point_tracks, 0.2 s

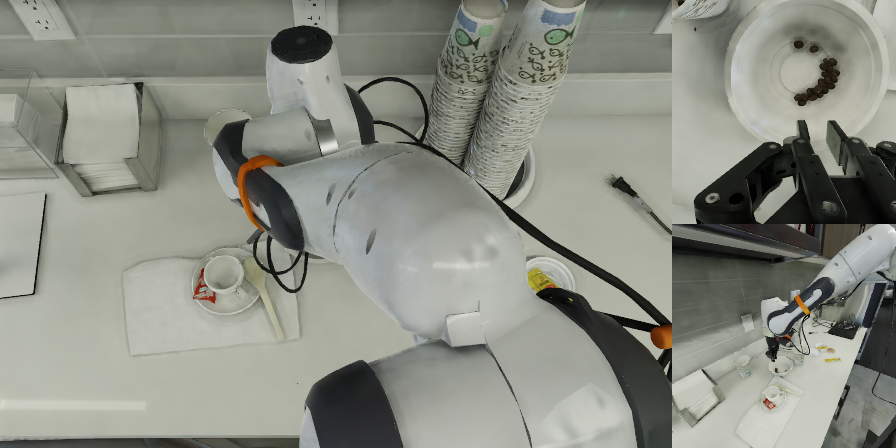R -44 -50 923, -1 44 90, -94 30 -15, 23. Camera 893, -1 -45 -89
0: (306.5, 153.4, 0.816)
1: (321.9, 189.8, 0.927)
2: (297.0, 197.4, 0.920)

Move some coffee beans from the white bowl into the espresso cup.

0: (306.8, 149.0, 0.821)
1: (323.4, 185.7, 0.931)
2: (298.5, 194.1, 0.925)
